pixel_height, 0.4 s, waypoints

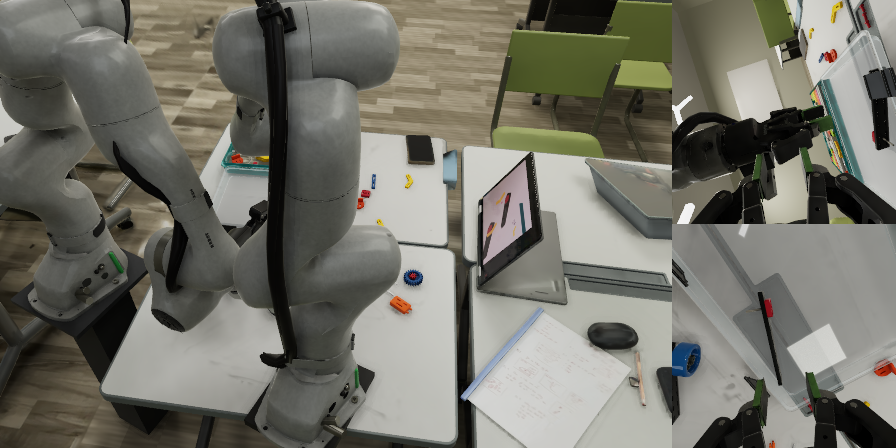R -86 851 971, 0 100 1, 53 -1 85, 44. L -125 776 860, 48 3 88, -17 98 6, 39. Camera 962, 0 69 72, 100 0 0

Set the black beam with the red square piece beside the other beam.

R290208087499496500501 L278209185503500498499
